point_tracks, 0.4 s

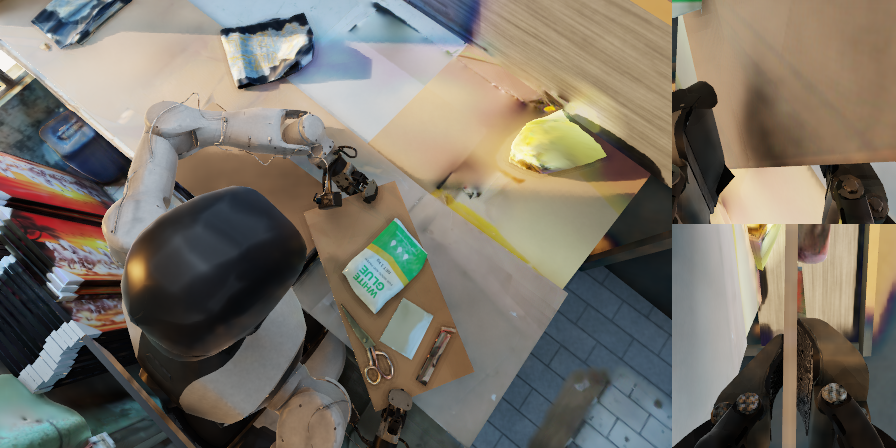R 163 420 999, 34 -91 22, 2 -23 -97, 3. L 82 -74 1104, 66 63 40, -60 13 79, 48. Camera 1198, 0 -27 -96
0: (385.9, 441.4, 0.972)
1: (400.3, 391.0, 1.010)
2: (401.9, 392.6, 0.988)
10: (337.1, 167.4, 1.056)
11: (357.9, 199.6, 1.131)
12: (374.0, 195.1, 1.078)

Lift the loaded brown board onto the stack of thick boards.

0: (379.5, 422.6, 0.983)
1: (390.9, 372.5, 1.019)
2: (392.1, 373.6, 1.000)
10: (316.1, 158.0, 1.063)
11: (339.4, 189.7, 1.138)
12: (354.2, 184.1, 1.086)
